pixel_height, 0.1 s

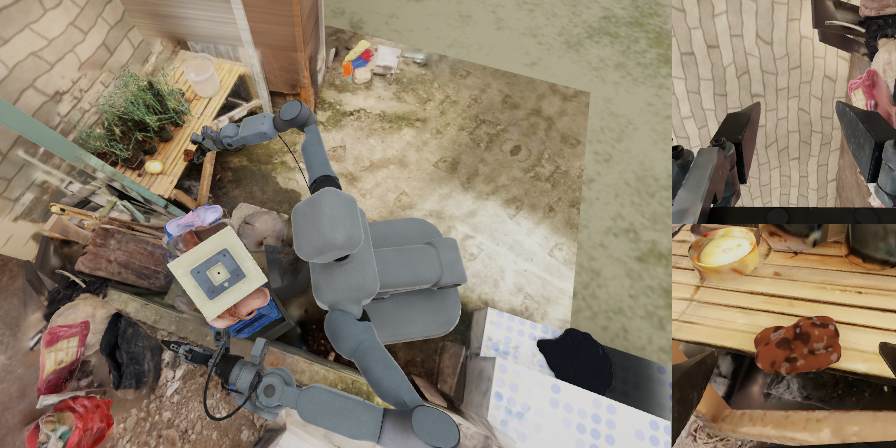R -698 1277 851, -85 53 6, 6 0 100, 101. L -415 838 -1, -94 8 34, 7 100 -5, 49. Camera 1307, 0 93 36, 100 0 0

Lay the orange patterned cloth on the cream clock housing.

R190154013500500500501 L171343469500500500501
